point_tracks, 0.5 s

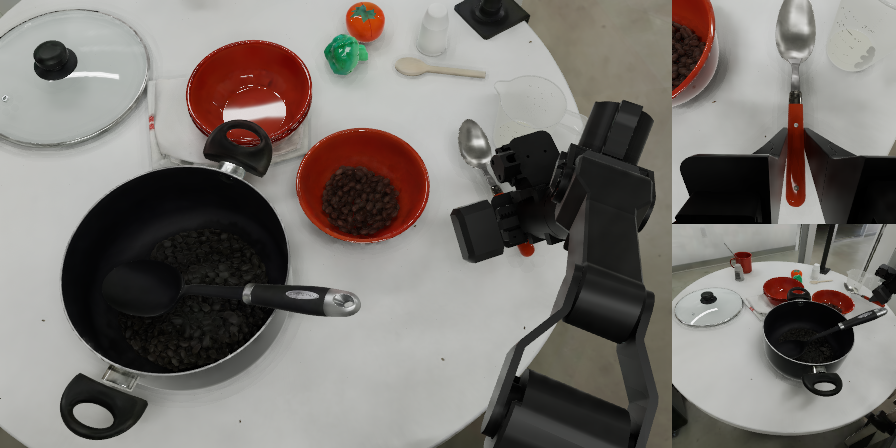R 210 -11 814, -16 0 99, 94 -29 16, 12. Camera 764, 0 -46 -89
0: (559.0, 212.3, 0.696)
1: (498.5, 218.3, 0.812)
2: (522.3, 210.7, 0.817)

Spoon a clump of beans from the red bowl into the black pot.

0: (560.8, 208.6, 0.689)
1: (504.4, 213.7, 0.806)
2: (519.5, 208.8, 0.809)
